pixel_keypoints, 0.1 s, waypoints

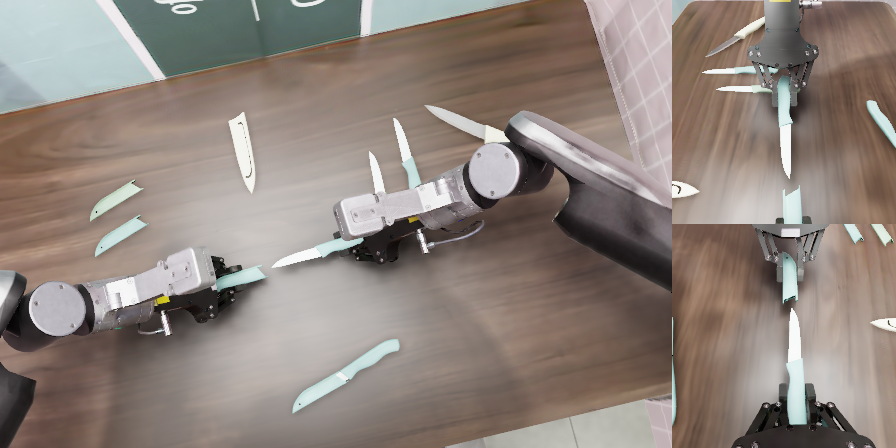R 16 23 899, -68 31 66, -29 -95 15, 17. L -135 73 902, 68 -9 73, 29 94 -15, 18. Camera 951, 0 -16 -99

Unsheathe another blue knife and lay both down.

R586479503519535504514513501 L314607498395594499391572496
